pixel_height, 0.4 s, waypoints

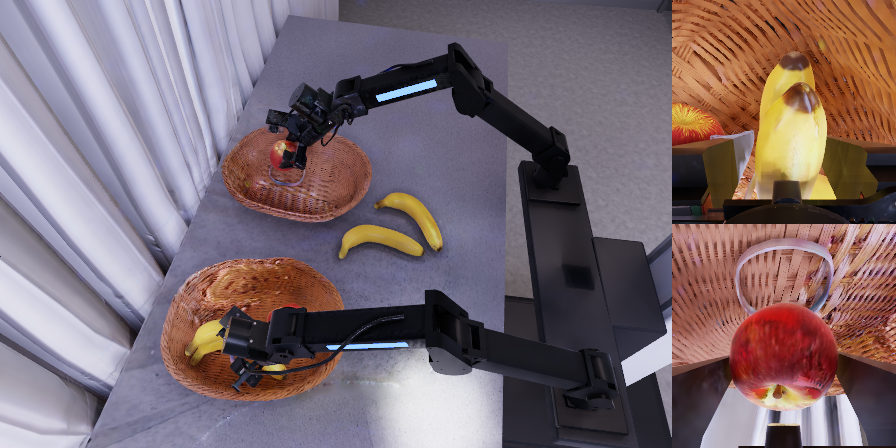R -125 874 801, -62 78 8, -12 0 -99, 74. L -154 935 315, -32 91 24, -60 0 -80, 55. Camera 958, 0 83 56, 100 0 0

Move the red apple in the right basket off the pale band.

R312173085499488482460 L266348103500500500501
